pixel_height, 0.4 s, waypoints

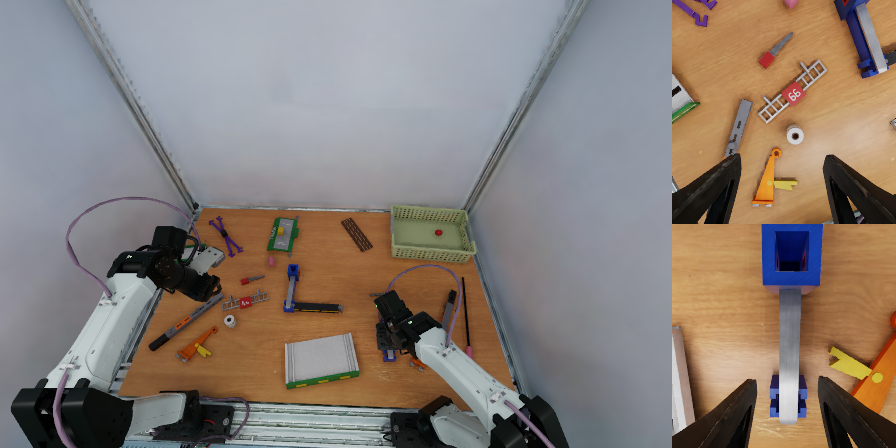R 157 826 254, -1 97 25, 100 1 1, 42. L -343 695 349, 15 94 30, 89 0 -46, 56. Camera 895, 0 77 63, 100 0 0

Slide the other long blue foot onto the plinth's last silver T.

R389338050499500500499 L209286201501500500501
